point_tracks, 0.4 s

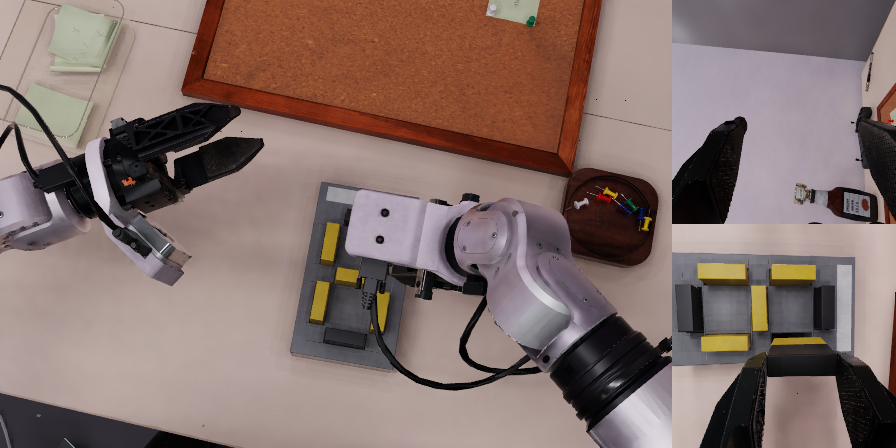R 57 19 755, -42 3 91, 18 -98 12, 36. L -74 -69 661, 94 -33 -11, 19 24 95, 64. Camera 844, 0 -24 -97
0: (481.8, 245.2, 0.646)
1: (396.7, 278.6, 0.752)
2: (407.8, 215.1, 0.758)
10: (92.4, 184.8, 0.674)
11: (253.4, 149.3, 0.700)
12: (219.8, 111.8, 0.621)

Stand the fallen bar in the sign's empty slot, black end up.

0: (477.0, 249.2, 0.659)
1: (395.1, 274.9, 0.766)
2: (404.4, 223.9, 0.771)
10: (92.6, 185.2, 0.674)
11: (253.6, 149.6, 0.701)
12: (219.8, 111.9, 0.620)
